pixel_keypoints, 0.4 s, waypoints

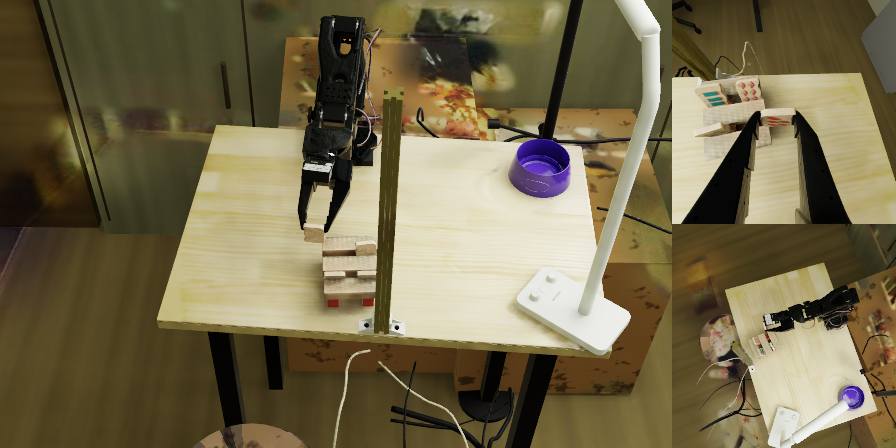R -28 -4 1222, -13 94 -33, -99 -10 10, 23. Camera 991, -1 -67 -74

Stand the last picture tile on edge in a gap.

R500388513510504505482503503
